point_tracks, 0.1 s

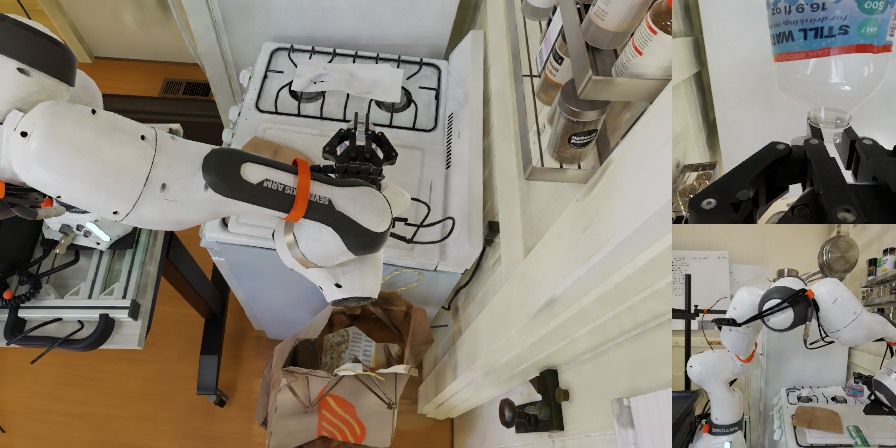R 46 -188 846, 6 -89 45, -100 -8 -2, 15. Camera 909, 0 -46 -89
0: (358.6, 176.2, 0.791)
1: (370.9, 121.8, 0.846)
2: (351.7, 120.1, 0.845)

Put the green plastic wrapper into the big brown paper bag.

0: (358.0, 176.2, 0.790)
1: (366.1, 121.2, 0.845)
2: (355.2, 120.2, 0.844)
